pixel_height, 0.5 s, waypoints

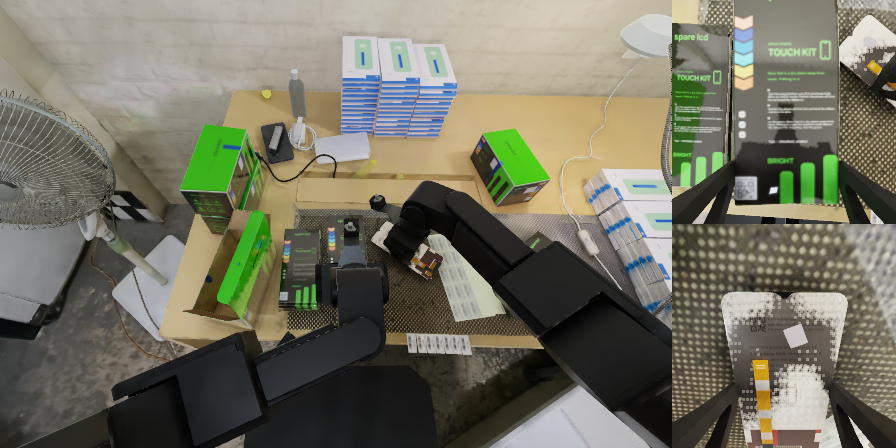R 162 622 299, -1 100 -2, 62 2 79, 71. L 29 551 193, -2 91 41, 100 0 4, 77. Base. Camera 647, 1 87 50, 100 -1 0

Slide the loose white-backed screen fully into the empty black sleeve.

R434241091500475503480 L349276091497529497482 B500500500
